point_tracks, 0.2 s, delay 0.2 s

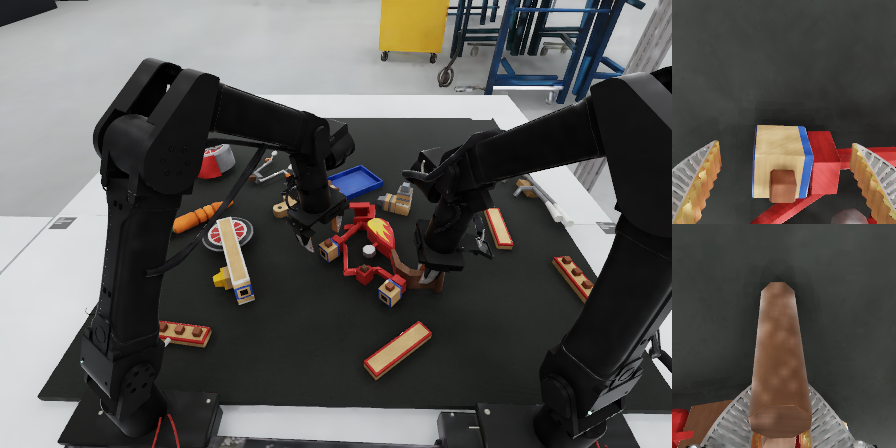R 164 92 671, -14 71 69, -1 69 -72, 14. L -27 22 745, 11 69 71, 70 -56 43, 66. Camera 566, -1 -75 -66
0: (447.1, 227.9, 0.589)
1: (422.7, 266.4, 0.684)
2: (425.8, 281.0, 0.659)
10: (313.6, 190.5, 0.659)
11: (337.5, 222.8, 0.764)
12: (307.3, 247.0, 0.726)

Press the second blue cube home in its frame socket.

0: (447.6, 227.0, 0.590)
1: (423.7, 268.0, 0.680)
2: (425.5, 276.6, 0.666)
10: (315.2, 185.2, 0.651)
11: (338.8, 218.1, 0.756)
12: (308.3, 242.4, 0.719)
